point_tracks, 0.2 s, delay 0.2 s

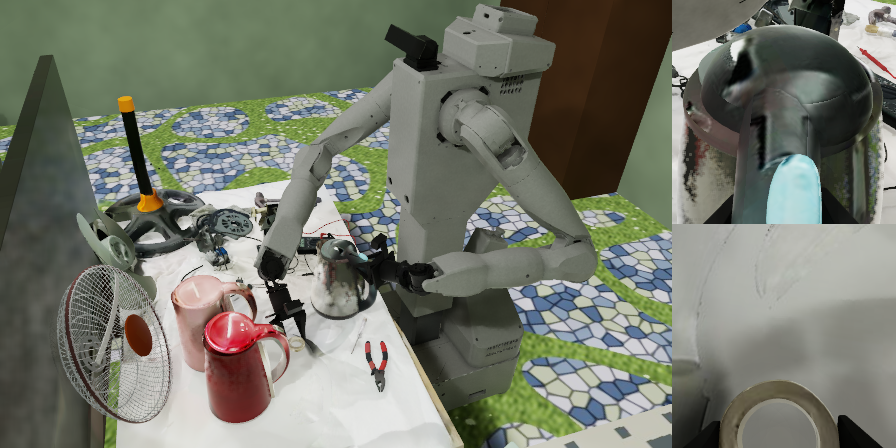R -112 321 1449, 35 93 -11, -87 28 -40, 47. L 68 114 1490, -75 -13 65, 63 -46 63, 30. Camera 1131, 0 -83 -56
0: (280.5, 299.1, 1.463)
1: (306.1, 335.7, 1.462)
2: (284.4, 344.7, 1.435)
10: (394.4, 272.2, 1.412)
11: (365.1, 259.6, 1.506)
12: (354.4, 268.6, 1.475)

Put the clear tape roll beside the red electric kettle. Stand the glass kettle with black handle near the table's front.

0: (283.0, 306.0, 1.465)
1: (301.2, 345.6, 1.456)
2: (293.9, 348.6, 1.447)
10: (394.4, 272.2, 1.412)
11: (361.9, 262.3, 1.497)
12: (357.7, 265.8, 1.484)
